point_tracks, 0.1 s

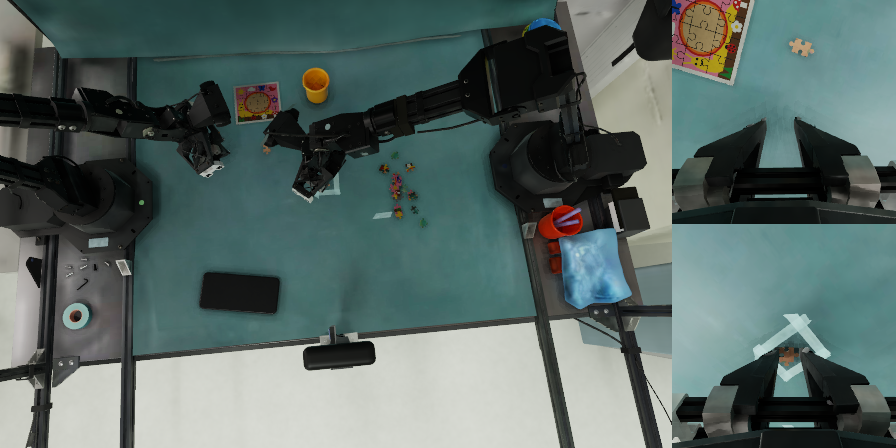R -26 -98 886, -1 21 98, 58 -80 18, 20. L -248 -168 880, 38 3 92, 41 89 -20, 28. Camera 861, -1 -21 -98
0: (322.7, 158.6, 0.769)
1: (318.8, 186.1, 0.882)
2: (329.3, 171.9, 0.889)
10: (181.4, 133.4, 0.769)
11: (225.8, 155.9, 0.876)
12: (218.0, 137.2, 0.885)

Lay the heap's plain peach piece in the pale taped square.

0: (323.7, 157.5, 0.772)
1: (320.8, 184.4, 0.886)
2: (330.4, 171.5, 0.892)
10: (181.4, 133.3, 0.769)
11: (225.8, 155.7, 0.876)
12: (218.0, 137.2, 0.885)
